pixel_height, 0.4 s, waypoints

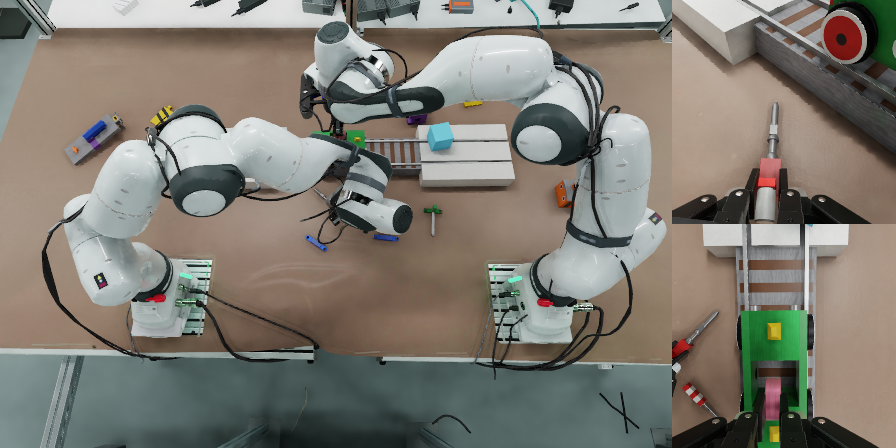R -9 982 672, 3 100 -1, 1 1 100, 14. L -25 1137 500, -48 76 45, 69 0 73, 18. Camera 1157, -2 93 36, 100 2 0

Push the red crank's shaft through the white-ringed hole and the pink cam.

R339130175500500500486 L335200064498512508482
